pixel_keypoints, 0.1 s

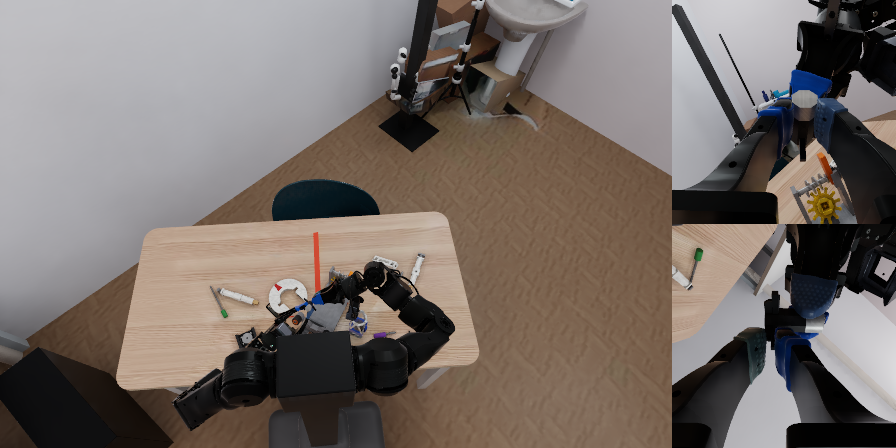R -54 208 1118, -91 38 18, -11 19 -98, 8. L -79 232 1099, 72 -70 -1, 70 72 5, 16. Camera 1334, -1 -51 -86

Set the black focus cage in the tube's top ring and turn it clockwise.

R520589500482608505480615495 L440672499474630499469623499
